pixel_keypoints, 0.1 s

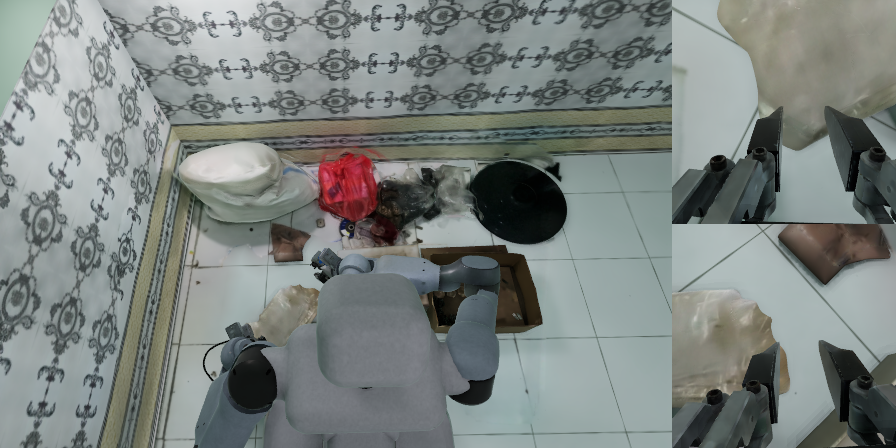R -68 175 1440, -41 13 90, 57 -74 37, 27. L -268 428 1392, 2 21 98, 87 -49 9, 27. Camera 1557, -2 -45 -89

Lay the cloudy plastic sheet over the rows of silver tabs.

R481577524466583524472572521 L415688516428681514419689514
